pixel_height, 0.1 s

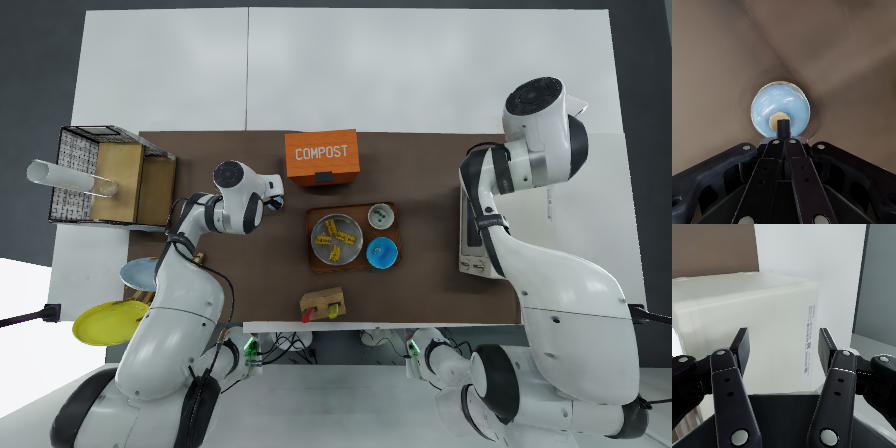R 554 579 228, 67 74 -5, 74 -67 -5, 56. L -252 815 164, 0 100 1, 84 1 -54, 0. Camera 874, 0 100 9, 100 0 0

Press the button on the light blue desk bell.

R532163294500500500501 L271201071500500500500
